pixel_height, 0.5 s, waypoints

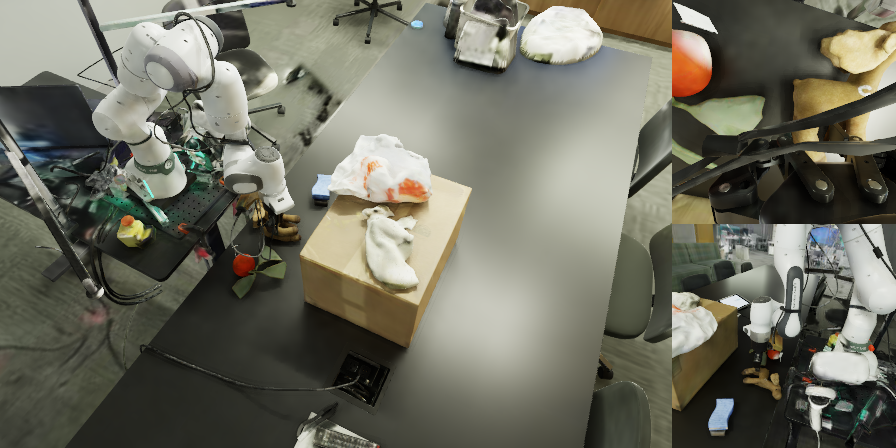R -199 1273 988, -1 100 1, 23 -1 97, 50. Camera 1341, 0 79 62, 100 0 0

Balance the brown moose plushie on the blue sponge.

R281232039499500499501
